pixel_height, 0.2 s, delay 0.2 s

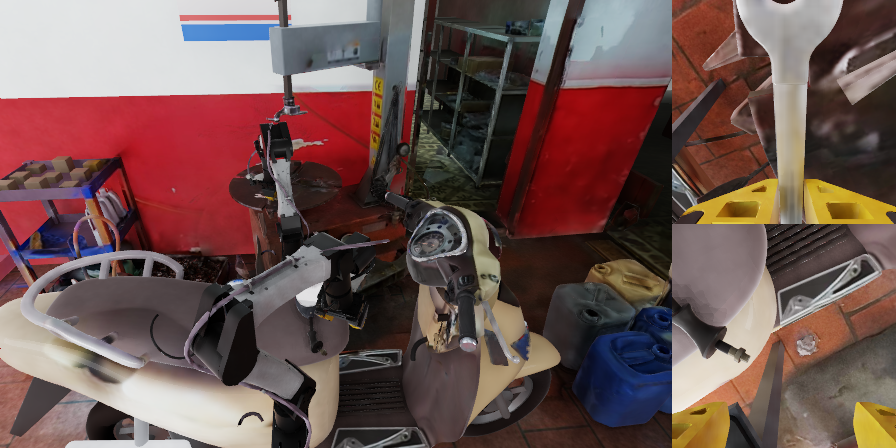R 17 657 624, 9 97 24, 93 0 -38, 53. L -273 764 1429, 0 100 -1, 34 0 94, 9. Camera 817, 0 53 85, 100 0 0

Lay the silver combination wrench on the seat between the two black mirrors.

R343319161500500500501 L291196081499547500491
